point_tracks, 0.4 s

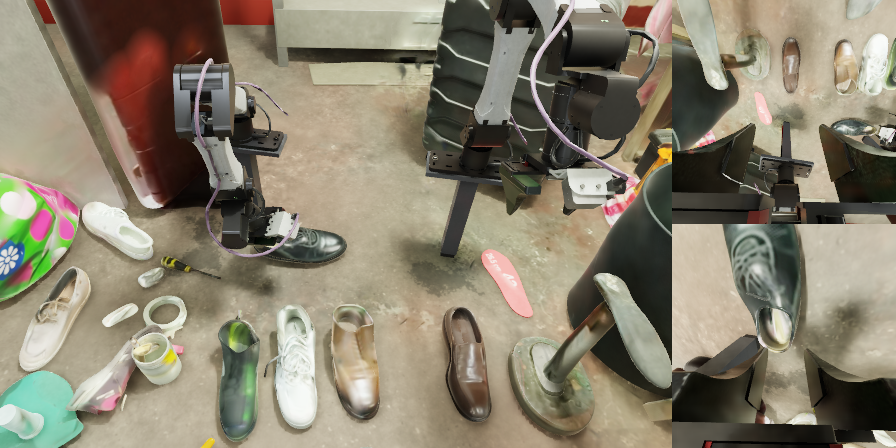R -189 32 1195, 39 45 80, -23 89 -39, 48. L 323 -24 723, 0 91 41, -100 1 -1, 86. Camera 1019, 0 -67 -74
0: (237.3, 215.0, 1.099)
1: (267.1, 224.7, 1.208)
2: (259.5, 248.4, 1.182)
10: (555.8, 132.9, 0.674)
11: (507.4, 208.9, 0.723)
12: (574.9, 208.4, 0.723)

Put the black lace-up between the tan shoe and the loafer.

0: (241.3, 224.5, 1.132)
1: (269.9, 234.2, 1.241)
2: (262.5, 257.2, 1.213)
10: (555.8, 132.8, 0.674)
11: (507.3, 208.8, 0.723)
12: (575.1, 208.3, 0.723)
